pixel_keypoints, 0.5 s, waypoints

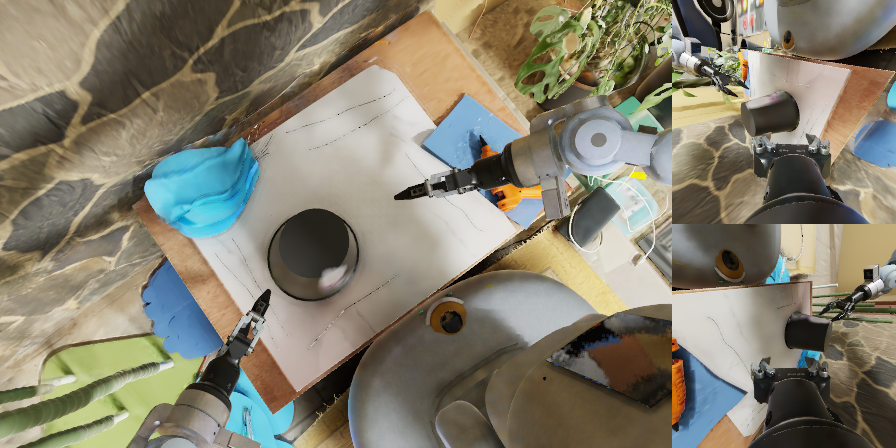R 121 -47 947, -80 22 56, -55 12 -83, 80. L -123 131 915, 28 -61 74, -44 60 66, 81. Camera 1008, 0 -16 -99

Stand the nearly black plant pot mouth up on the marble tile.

R606418523544444503543496514 L387687517407610505451608521
